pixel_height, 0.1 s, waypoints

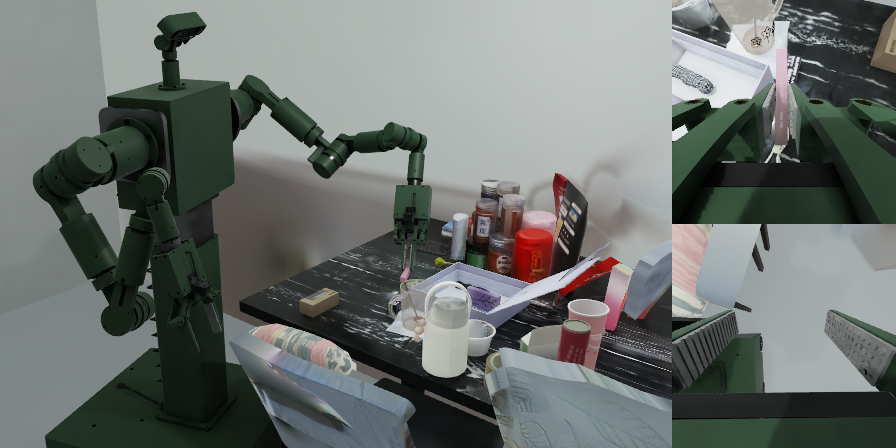R -267 753 1346, 29 95 -12, -36 0 -93, 85. L 188 759 1770, -11 81 -57, -95 8 29, 12. Camera 854, 0 34 94, 100 0 0

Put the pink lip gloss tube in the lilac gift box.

L430253137499469503495
